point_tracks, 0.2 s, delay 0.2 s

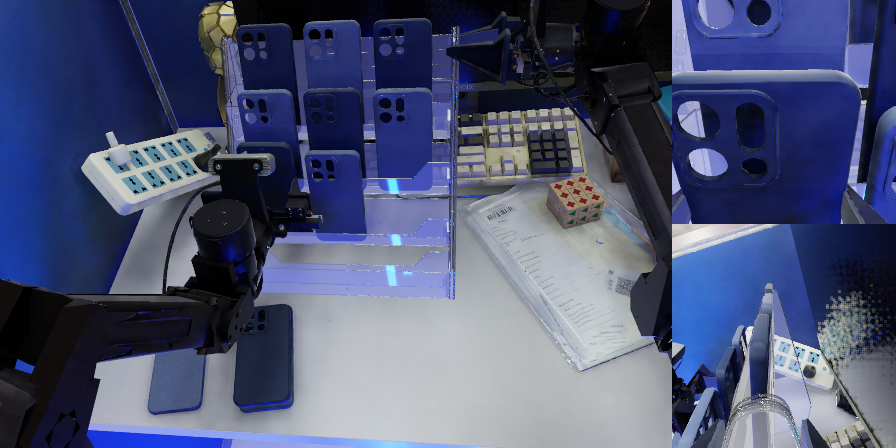R 151 -222 796, -99 -6 16, 17 -52 84, 41. L -91 -52 851, 15 -66 74, 98 2 -18, 71. Camera 766, -12 -66 -74
0: (556.0, 49.1, 0.777)
1: (456.3, 54.4, 0.771)
2: (456.7, 40.6, 0.822)
10: (246.0, 246.0, 0.762)
11: (301.4, 185.3, 0.843)
12: (236.1, 184.9, 0.859)

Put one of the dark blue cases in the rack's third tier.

0: (555.7, 49.3, 0.778)
1: (456.1, 52.6, 0.778)
2: (456.5, 42.2, 0.816)
10: (248.3, 252.0, 0.771)
11: (298.5, 192.8, 0.854)
12: (242.8, 192.3, 0.868)
